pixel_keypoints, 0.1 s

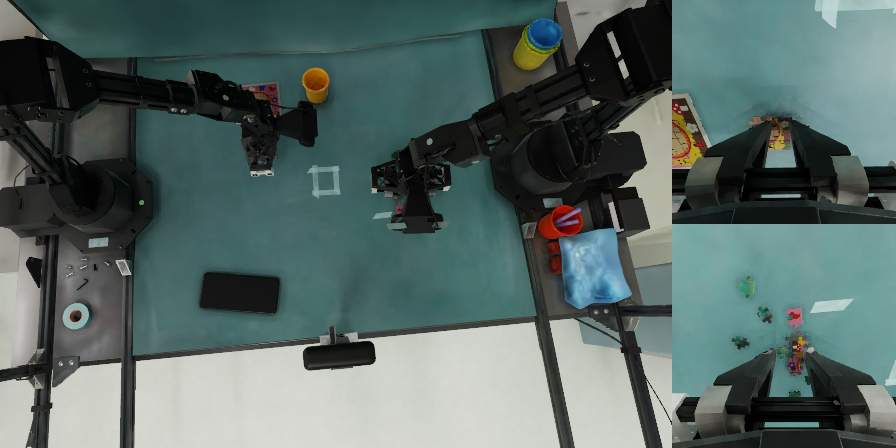R 145 -73 862, 1 21 98, -100 3 1, 27. L -153 -158 901, 1 22 97, 6 97 -22, 17. Camera 861, -1 -21 -98

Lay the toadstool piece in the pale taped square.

R570421506573449505548450505 L421358500432404500431385499
